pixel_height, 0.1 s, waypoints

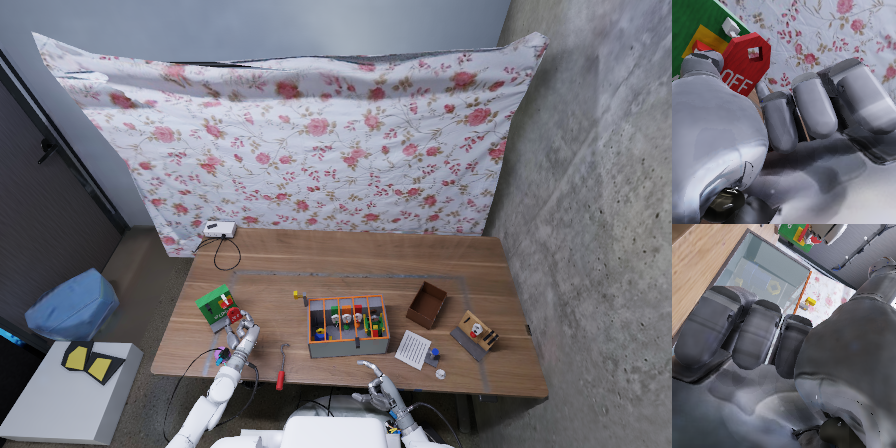R 49 1195 344, -99 1 17, -17 -13 -98, 94, tips -65 -110 234, -63 -222 232, -22 -137 133, -3 -139 130, 16 -145 125. L -397 1188 574, -58 -24 78, 80 0 60, 41, tips -77 139 222, -78 191 222, -35 144 124, -15 144 123, 4 153 118. Camera 1332, -1 76 65, 100 2 0

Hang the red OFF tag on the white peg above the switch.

R357382137501501499500i500500500 L233315139509497503493t500500500
